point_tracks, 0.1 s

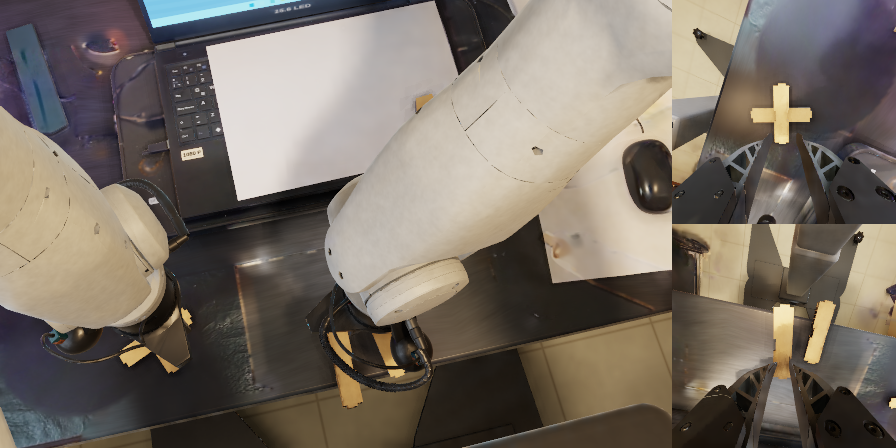R 44 100 776, 0 32 95, -92 37 -12, 20. L -188 105 783, 0 31 95, -60 -76 25, 35. Camera 817, 0 -32 -95
0: (383.4, 291.1, 0.662)
1: (393.6, 309.1, 0.778)
2: (359.7, 323.5, 0.773)
10: (134.8, 296.3, 0.669)
11: (150.6, 300.0, 0.789)
12: (177.6, 340.0, 0.776)

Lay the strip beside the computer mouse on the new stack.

0: (376.9, 293.0, 0.663)
1: (386.0, 312.9, 0.779)
2: (356.2, 322.8, 0.775)
10: (134.8, 296.3, 0.669)
11: (150.3, 299.5, 0.790)
12: (177.9, 340.5, 0.776)
